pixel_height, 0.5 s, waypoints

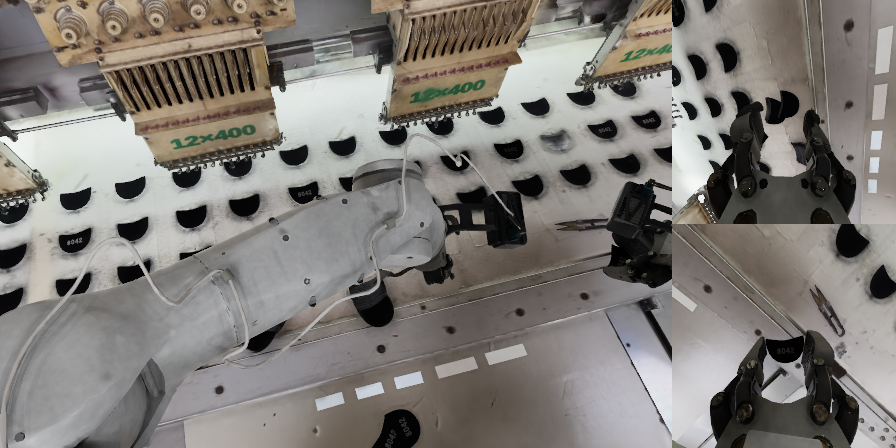R 420 627 273, -39 88 28, 53 -3 85, 50. L 159 621 278, 43 87 22, 5 22 -97, 52. Camera 697, 0 89 47, 100 0 0

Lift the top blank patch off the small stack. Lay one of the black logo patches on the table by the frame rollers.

R601328045499462498497 L440260055513501540501
